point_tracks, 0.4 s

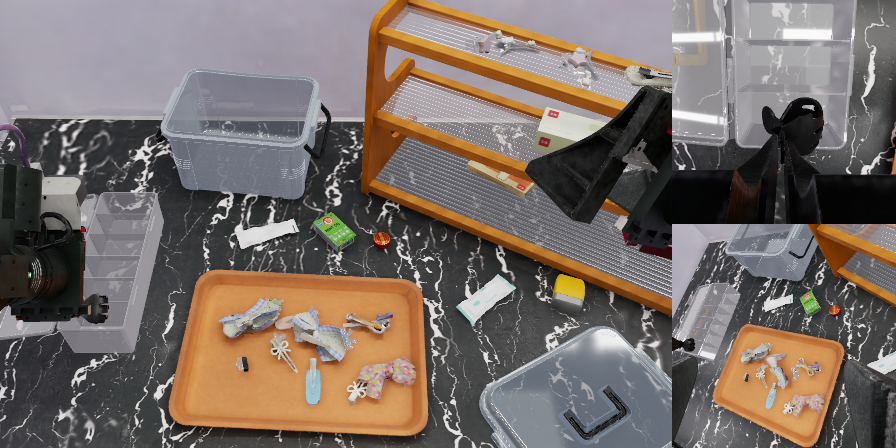R 202 -40 528, -42 -53 74, 82 11 56, 92. L -307 94 753, -2 7 100, 100 -1 2, 3. Camera 734, 0 -65 -76
0: (701.1, 257.1, 0.439)
1: (535.2, 164.1, 0.496)
2: (617.6, 185.3, 0.559)
10: (30.1, 310.0, 0.633)
11: (86.9, 302.8, 0.753)
12: (67.6, 303.1, 0.752)

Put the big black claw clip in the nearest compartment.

0: (701.1, 257.2, 0.440)
1: (535.2, 164.1, 0.496)
2: (617.6, 185.3, 0.559)
10: (31.6, 304.8, 0.639)
11: (86.9, 309.3, 0.758)
12: (70.1, 309.6, 0.757)
